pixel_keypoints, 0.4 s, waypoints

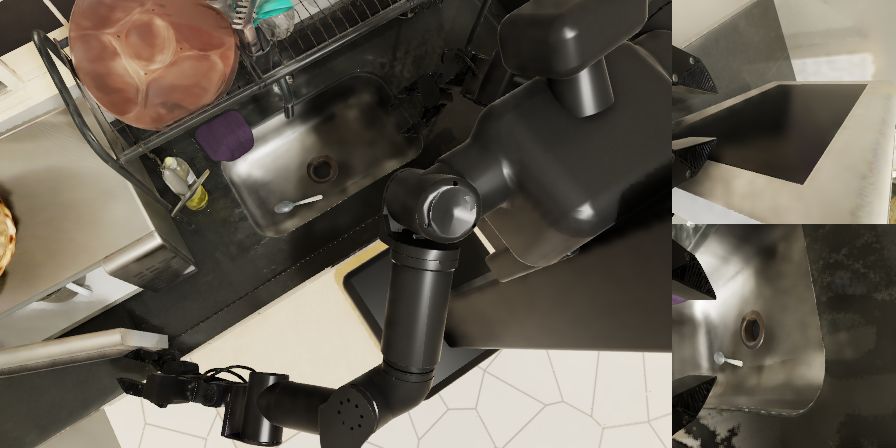R 160 -268 1241, -61 40 69, 34 91 -24, 68. L -439 305 995, -91 -7 40, 18 -95 24, 41. Camera 1216, 0 -25 -97

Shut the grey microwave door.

R594309500553326501568372499 L333688515297646516286693515
